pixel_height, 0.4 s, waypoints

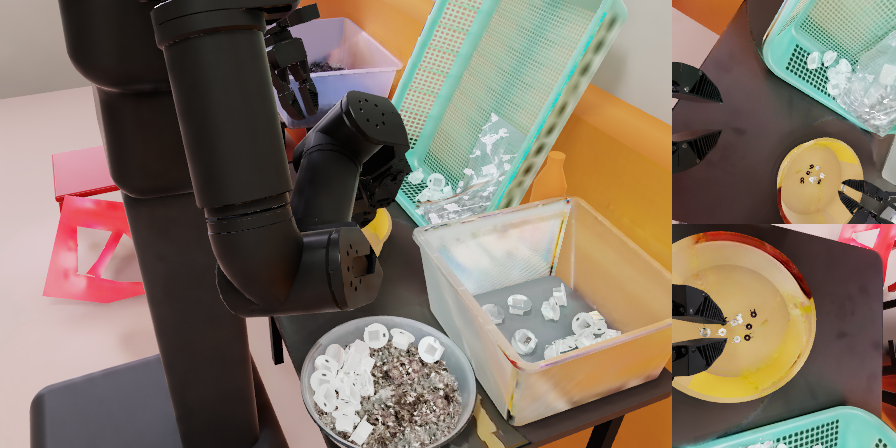R 24 617 867, -17 87 47, 94 0 35, 14. L -65 542 1149, 36 87 -34, -68 0 -73, 27. Camera 686, 0 58 81, 100 0 0

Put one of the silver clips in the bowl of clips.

R358262108498525500486 L306137127499510499501
